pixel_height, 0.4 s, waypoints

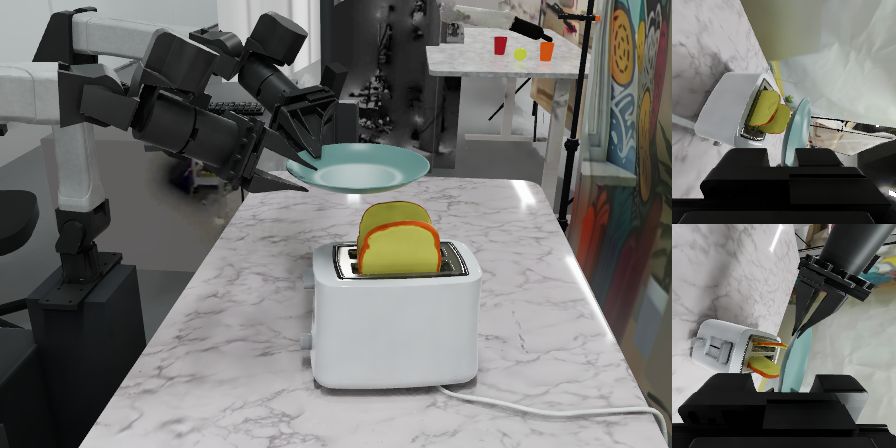R -40 264 758, 77 46 45, 39 -89 25, 25. L -33 268 859, 64 43 -64, 29 -90 -32, 5. Camera 561, 0 40 92, 100 0 0

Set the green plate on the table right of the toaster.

R304178296500502501483 L312154294500500499495
